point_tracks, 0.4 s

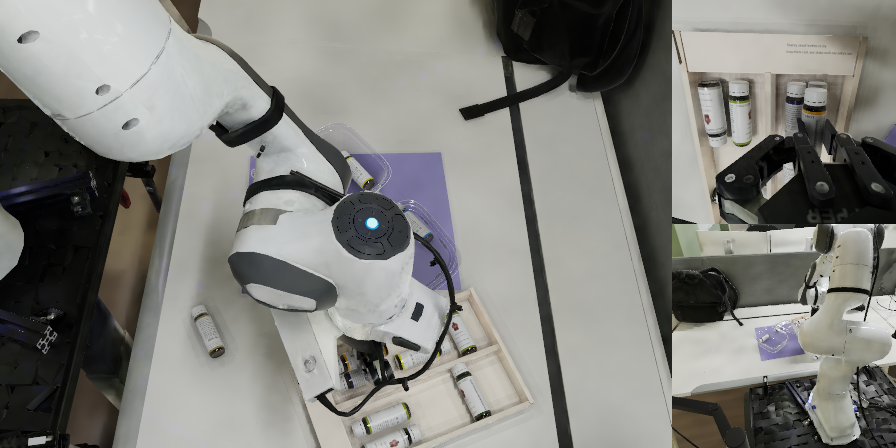R 35 176 868, 1 51 86, -36 -80 48, 23. Camera 878, 0 -53 -85
0: (364.3, 320.7, 0.765)
1: (368.2, 369.8, 0.857)
2: (355.8, 341.0, 0.878)

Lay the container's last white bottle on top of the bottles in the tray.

0: (365.4, 322.8, 0.767)
1: (371.1, 378.0, 0.855)
2: (354.2, 339.4, 0.883)
